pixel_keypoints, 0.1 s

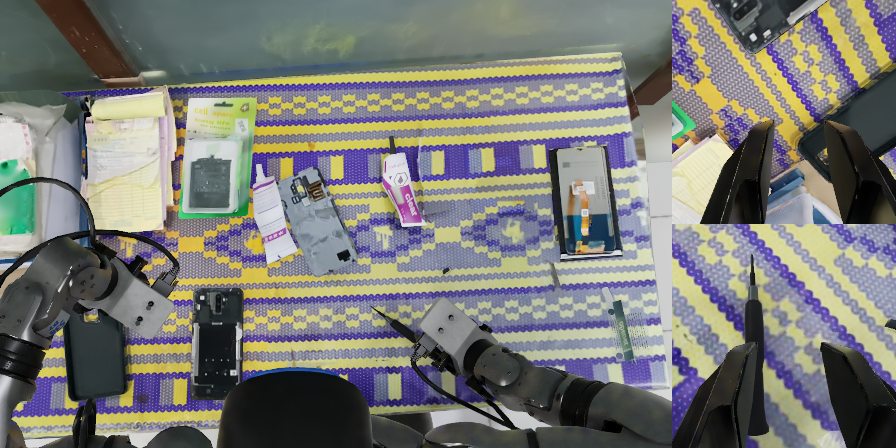R 130 143 881, -47 -23 85, 64 -75 15, 35. L -259 92 817, 11 28 95, -55 82 -18, 28. Camera 937, 0 -21 -98

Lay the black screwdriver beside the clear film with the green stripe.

R644711498572680495595637496 L256578500289632500313582500
